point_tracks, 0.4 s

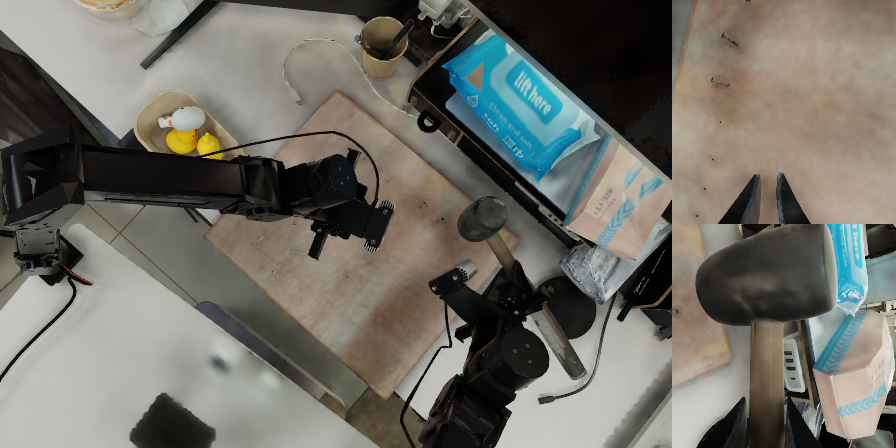R 242 66 881, 34 -69 64, 52 -43 -74, 20. L 42 -21 995, 59 11 80, -38 91 15, 12. Camera 1022, 0 -18 -98
0: (495.4, 342.0, 0.804)
1: (500.6, 277.4, 0.896)
2: (521.6, 266.4, 0.867)
10: (315.2, 199.9, 0.899)
11: (358.7, 220.0, 0.998)
12: (366.5, 201.5, 0.993)

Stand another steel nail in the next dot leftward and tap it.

0: (495.3, 342.0, 0.805)
1: (505.7, 274.8, 0.889)
2: (516.2, 269.3, 0.874)
10: (303.7, 198.6, 0.883)
11: (332.3, 220.8, 0.993)
12: (345.6, 204.8, 0.988)
